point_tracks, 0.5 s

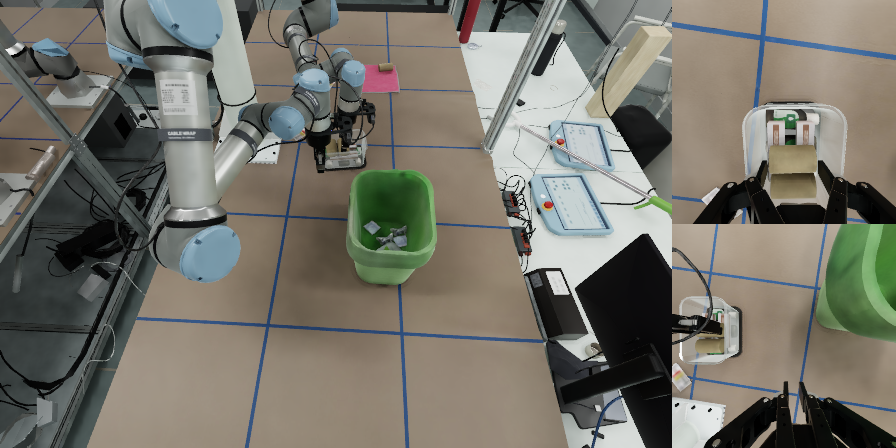R -50 -184 1118, 1 57 82, 9 82 -57, 20. L 26 -316 1360, -10 57 81, 8 82 -57, 78. Camera 1021, -1 -57 -82
0: (318.6, 138.7, 1.019)
1: (320.1, 162.8, 1.130)
2: (320.8, 171.8, 1.107)
10: (346.4, 118.8, 1.262)
11: (343.8, 152.5, 1.332)
12: (341.5, 135.4, 1.388)

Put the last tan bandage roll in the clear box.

0: (318.7, 138.6, 1.020)
1: (320.1, 162.8, 1.130)
2: (320.8, 171.8, 1.107)
10: (346.8, 110.2, 1.231)
11: (344.4, 146.2, 1.298)
12: (341.7, 127.3, 1.359)
